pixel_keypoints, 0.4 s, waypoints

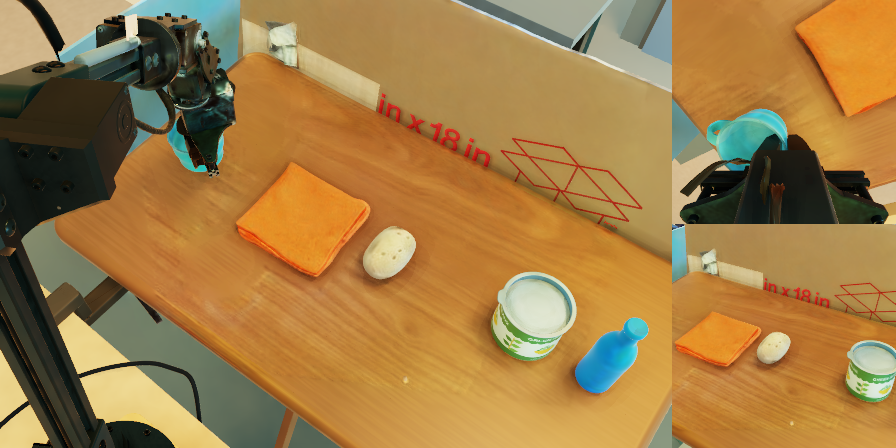R -136 -74 652, -5 46 89, 38 83 -40, 5. Camera 564, 0 -56 -83

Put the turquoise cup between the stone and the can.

R508346368502447392508474394
